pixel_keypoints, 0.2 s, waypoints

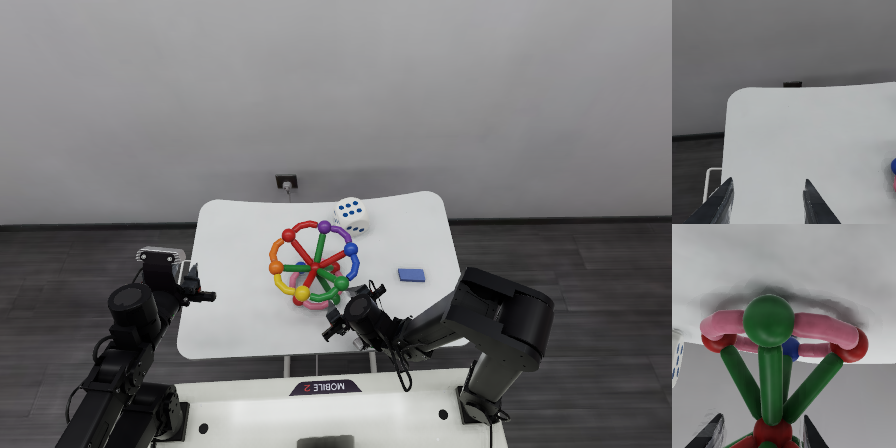R 6 170 893, -45 -23 86, -78 57 -26, 36. L -304 87 776, 7 -55 83, 100 9 -3, 33. Camera 925, -1 -54 -84

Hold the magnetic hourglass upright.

R520631525503589520486608522 L331592485374549500352538498
